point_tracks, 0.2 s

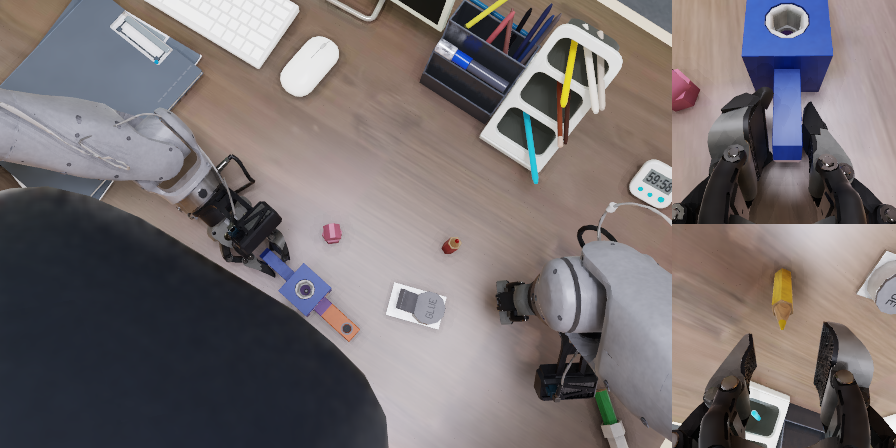R 256 108 852, -1 17 99, -100 6 -2, 45. L -92 60 946, 66 66 36, -67 73 -13, 19. Camera 967, 0 -18 -98
0: (552.6, 297.9, 0.734)
1: (545.2, 300.8, 0.853)
2: (498.2, 303.9, 0.851)
10: (219.0, 210.7, 0.902)
11: (266.9, 272.8, 0.943)
12: (284.4, 253.7, 0.948)

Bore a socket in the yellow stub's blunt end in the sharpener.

0: (554.3, 299.0, 0.733)
1: (547.4, 300.4, 0.852)
2: (500.1, 307.0, 0.851)
10: (218.9, 210.7, 0.902)
11: (271.2, 268.1, 0.944)
12: (280.1, 258.4, 0.947)
